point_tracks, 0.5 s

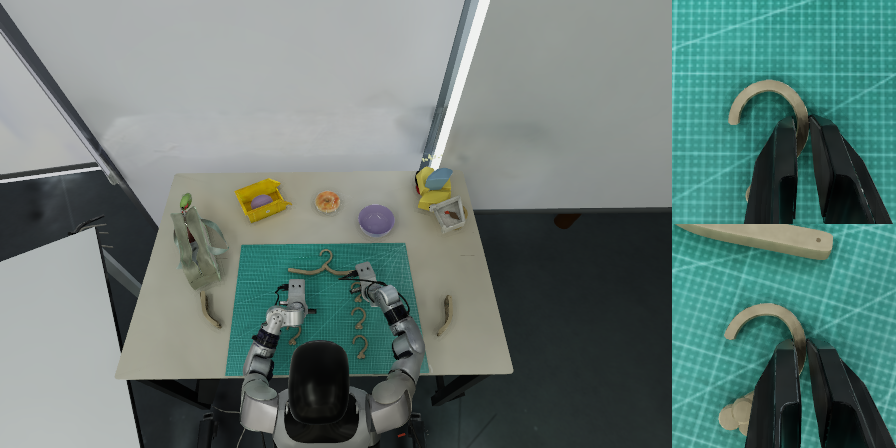R 92 211 1252, -18 1 98, 95 -26 17, 8. L -119 256 1223, 0 -2 100, 100 0 0, 8. Camera 1179, 0 -55 -84
0: (373.3, 293.0, 1.134)
1: (359.6, 288.3, 1.249)
2: (367.4, 285.8, 1.254)
10: (295.7, 311.8, 1.103)
11: (303.8, 302.4, 1.223)
12: (295.1, 302.5, 1.223)

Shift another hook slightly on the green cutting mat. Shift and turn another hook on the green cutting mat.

0: (373.2, 293.0, 1.134)
1: (353.9, 290.0, 1.246)
2: (372.8, 284.1, 1.258)
10: (296.5, 312.2, 1.103)
11: (310.6, 302.8, 1.223)
12: (290.1, 302.7, 1.223)
